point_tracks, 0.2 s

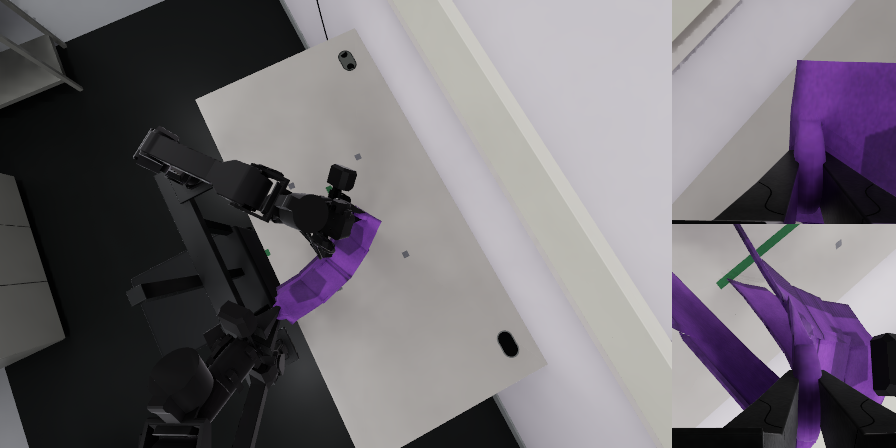R -121 183 473, 45 -49 75, -10 -86 -50, 12. L 50 -22 516, 82 4 57, -27 91 32, 12. Camera 879, 0 -12 -99
0: (230.1, 370.1, 0.384)
1: (278.4, 318.6, 0.481)
2: (274.8, 308.3, 0.465)
10: (310.7, 210.0, 0.448)
11: (356.2, 220.7, 0.521)
12: (360.5, 207.5, 0.511)

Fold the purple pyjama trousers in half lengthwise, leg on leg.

0: (229.9, 367.6, 0.386)
1: (277.4, 315.3, 0.481)
2: (275.3, 308.8, 0.471)
10: (310.6, 207.6, 0.445)
11: (357.4, 216.6, 0.516)
12: (360.0, 208.2, 0.510)
